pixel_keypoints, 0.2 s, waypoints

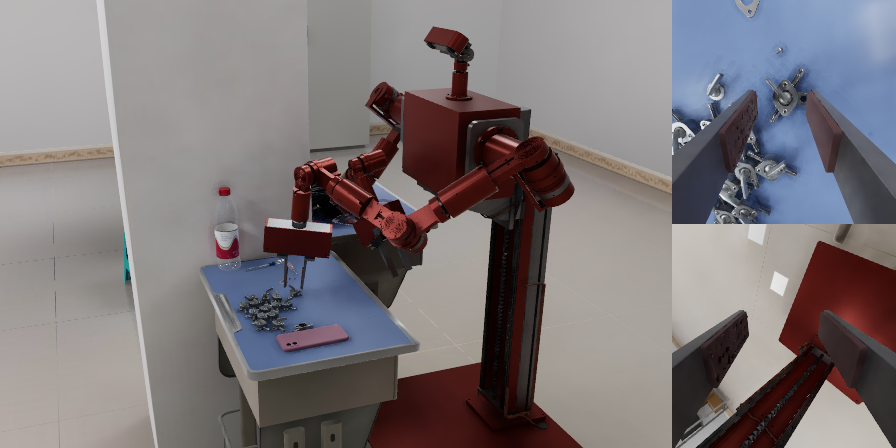R 172 120 1998, 40 91 -13, -55 35 76, 53. L -107 147 1897, -10 86 50, 99 10 3, 35. Camera 830, 0 -94 -34

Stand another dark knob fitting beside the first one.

R546506500573560498555574502 L463516485468578485449576486
